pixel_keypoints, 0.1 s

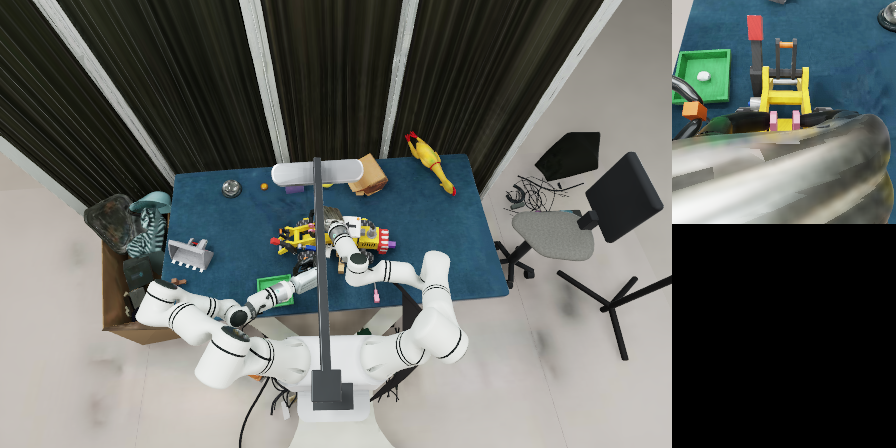R -84 14 1340, -71 37 60, -8 -89 45, 24, tips -6 91 121, -20 114 148, -18 82 83, -33 77 73, -53 77 67. L -99 123 1327, -14 -46 88, 99 -1 15, 15, tips -5 96 132, 14 111 157, 19 77 104, 39 77 99, 54 76 80. Camera 1356, 0 -45 -89

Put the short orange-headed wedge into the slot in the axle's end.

R500486500476510504475503496t500500500i500499500 L473587507474554505468555507t500500500i500501500r500500500
